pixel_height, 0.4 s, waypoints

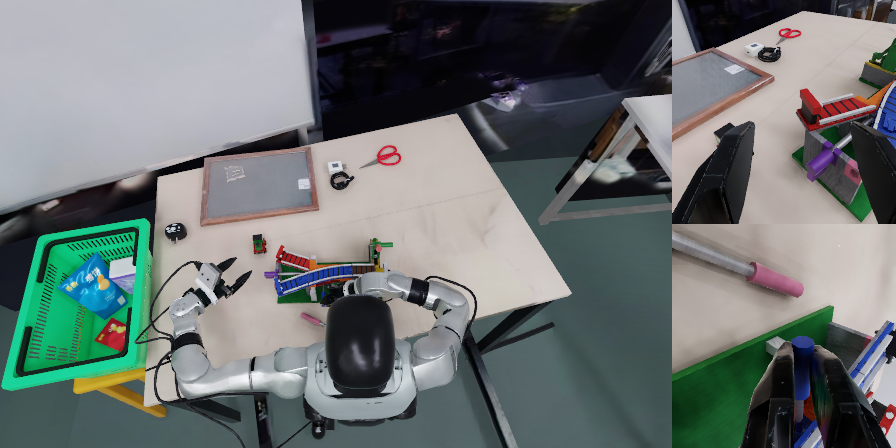R -53 1018 357, -71 71 -1, -71 -71 -1, 11. L -267 920 420, 65 18 74, 75 -1 -66, 53. Camera 1095, -2 86 51, 100 2 0

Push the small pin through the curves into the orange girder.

R326301079501500500489 L241267175500500500499
